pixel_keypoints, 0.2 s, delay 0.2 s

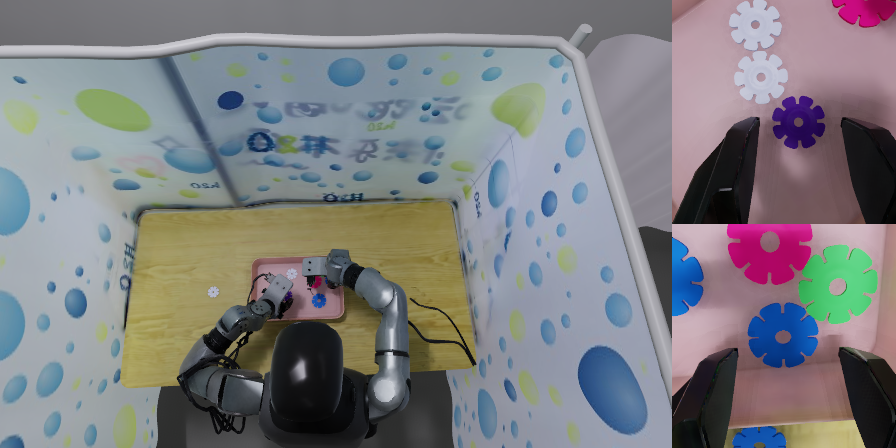R -9 151 1120, -11 35 93, 7 -93 36, 50. L -144 201 1100, 31 -13 94, 81 55 -19, 40. Camera 1134, 2 -36 -93

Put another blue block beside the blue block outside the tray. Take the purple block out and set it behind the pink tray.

R502566519496601516499563519 L430631519457617518443601517
